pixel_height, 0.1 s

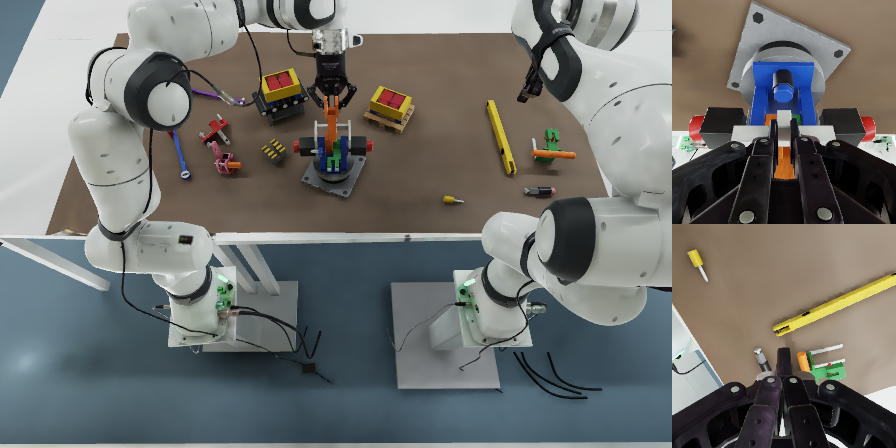R 435 709 660, -1 100 0, 37 0 93, 0. L -23 813 691, 2 85 -52, 100 -1 3, 12. Camera 982, -2 91 42, 100 2 0

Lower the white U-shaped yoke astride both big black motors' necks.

R523097273 L332120163501500498488
